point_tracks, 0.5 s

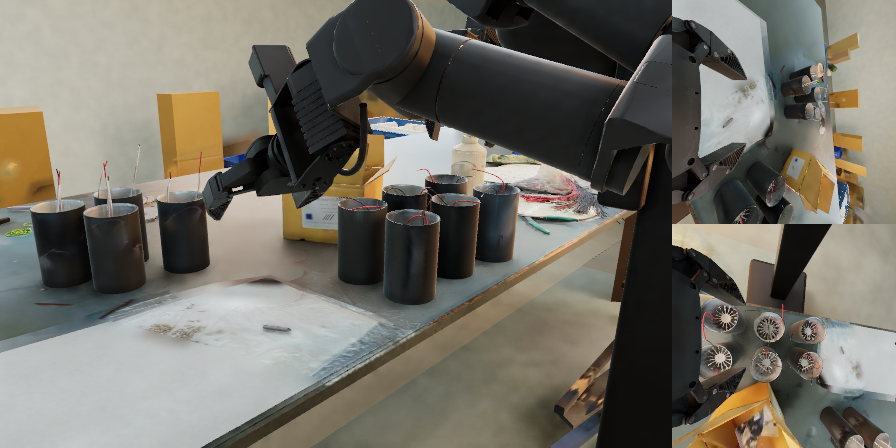R 229 -138 1052, -20 98 6, -79 -20 58, 108. L -110 -18 733, -41 38 83, 86 -15 49, 108. Camera 415, 0 -95 -31
0: (468.6, 89.9, 1.045)
1: (486.8, 156.1, 1.015)
2: (425.5, 147.9, 1.089)
10: (282.5, 169.2, 0.633)
11: (296.3, 204.4, 0.764)
12: (206.7, 217.4, 0.702)

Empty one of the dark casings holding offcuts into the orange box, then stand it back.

0: (454.2, 110.4, 1.060)
1: (451.3, 175.1, 1.019)
2: (409.3, 161.4, 1.123)
